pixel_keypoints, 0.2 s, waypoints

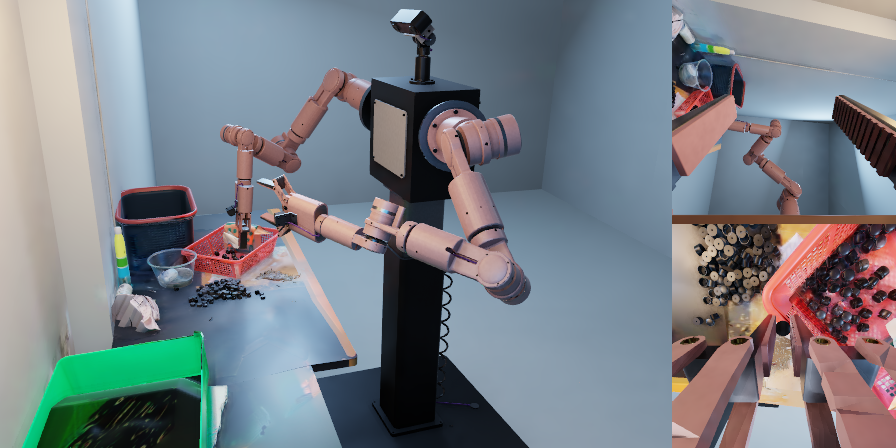R -292 58 1968, -7 96 29, -36 -29 89, 13. L -170 -59 1439, -74 -31 60, -3 -87 -49, 80. Base. Camera 852, 0 -94 -34

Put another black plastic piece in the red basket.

R393473535394527534390524529 L463485500424430499428492501 B500500500
